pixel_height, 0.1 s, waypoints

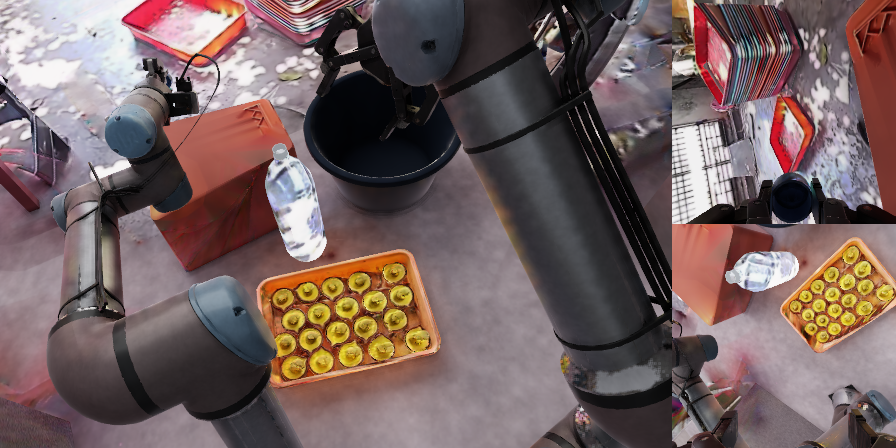R -19 422 430, -50 85 -17, 77 35 -53, 88. L -430 656 809, -17 41 90, -8 90 -43, 33. Camera 1062, -8 84 54, 100 9 0

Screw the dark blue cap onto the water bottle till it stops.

R353116641500499500499 L148069477549499493467
